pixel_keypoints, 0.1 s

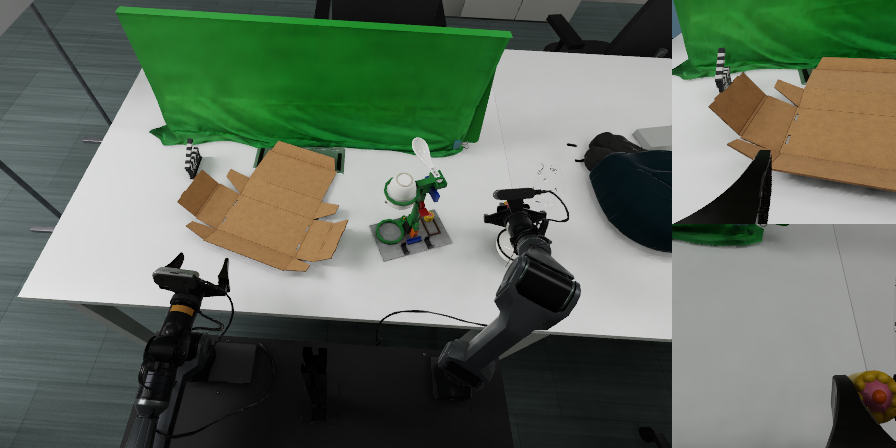R 471 -48 993, 19 -41 89, 97 -5 -24, 26. L -312 88 852, 6 -71 70, 99 13 4, 100. Camera 934, 2 -52 -85

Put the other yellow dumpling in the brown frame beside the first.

R674502510651476507665472513 L350622500
